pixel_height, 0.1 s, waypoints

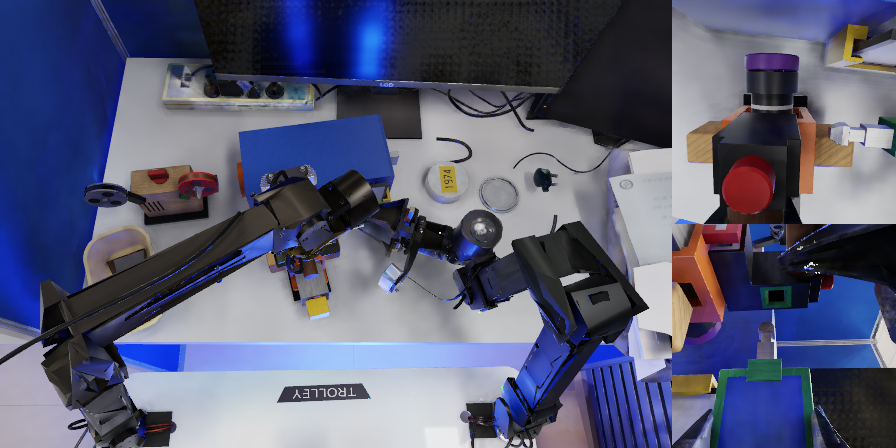R 60 733 301, -96 0 28, 0 -100 1, 48. L -32 711 249, -7 96 26, 96 0 27, 22. Camera 856, 2 93 37, 100 -3 0

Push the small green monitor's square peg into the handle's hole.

R360220127502497501456 L303244145499502500478
